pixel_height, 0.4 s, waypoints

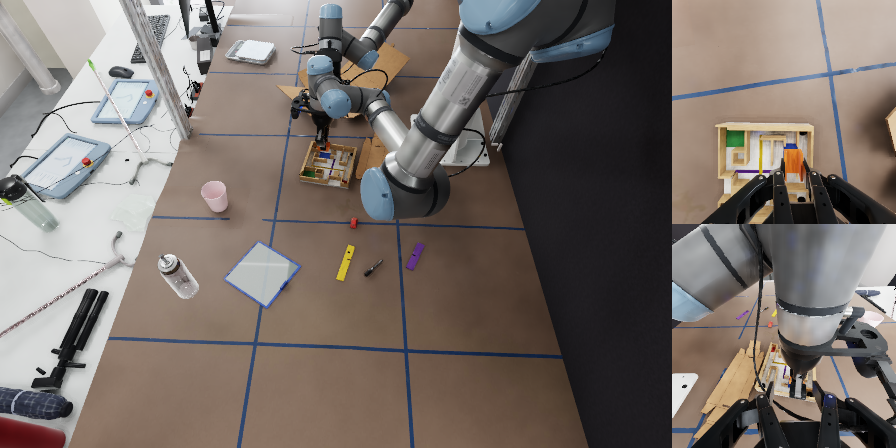R -29 853 1071, -3 71 -71, -100 0 4, 62. L -48 960 1014, 0 100 2, 19 -2 98, 28. Camera 1020, 0 82 57, 100 1 0

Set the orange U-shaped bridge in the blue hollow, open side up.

R329109168500500500501 L324145060498501500472
